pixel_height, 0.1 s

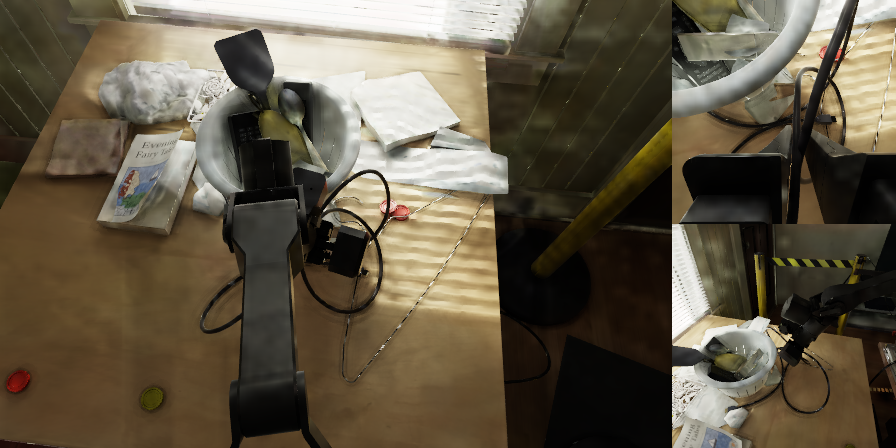R -39 626 331, 17 88 45, 94 -1 -33, 7. Camera 765, 0 87 49, 100 0 0

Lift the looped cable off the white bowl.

R309237139500500500493
